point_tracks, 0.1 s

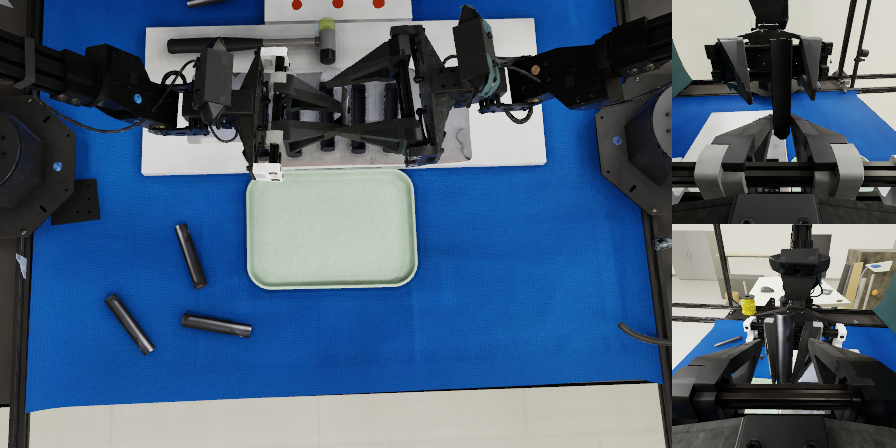R 9 -133 742, -99 12 -2, -12 -98 18, 50. L 0 -125 782, 100 4 -1, -4 98 -18, 16. Camera 925, 0 -19 -98
0: (450.6, 92.4, 0.744)
1: (348.3, 134.6, 0.736)
2: (340.6, 75.4, 0.748)
10: (234.6, 113.6, 0.783)
11: (335.5, 132.4, 0.779)
12: (336.9, 103.4, 0.785)

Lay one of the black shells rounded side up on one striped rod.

0: (450.0, 93.8, 0.748)
1: (348.3, 136.1, 0.740)
2: (340.6, 77.3, 0.753)
10: (234.1, 113.5, 0.787)
11: (334.9, 125.1, 0.785)
12: (335.5, 109.1, 0.789)
